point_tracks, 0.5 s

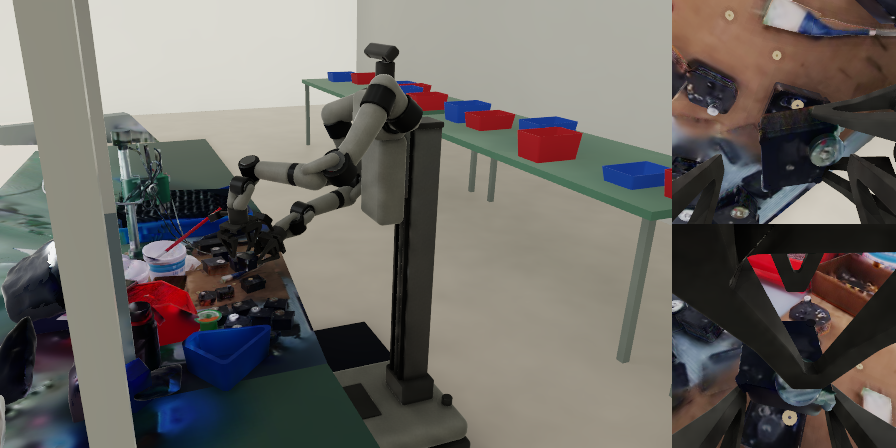R -250 106 1825, -53 60 -60, -82 -19 54, 50. L -278 74 1788, 5 91 40, 57 -35 74, 79. Base. Camera 814, 0 -94 -34
0: (276.9, 234.8, 1.897)
1: (262.2, 261.5, 1.806)
2: (244.9, 256.3, 1.844)
10: (237.8, 211.6, 1.740)
11: (253.4, 242.6, 1.825)
12: (230.6, 255.4, 1.752)
base: (0.000, 0.000, 0.000)

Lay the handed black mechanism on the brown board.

0: (276.2, 231.2, 1.938)
1: (254.3, 255.1, 1.862)
2: (248.0, 252.8, 1.879)
10: (237.0, 207.2, 1.726)
11: (253.0, 238.6, 1.812)
12: (229.2, 251.6, 1.736)
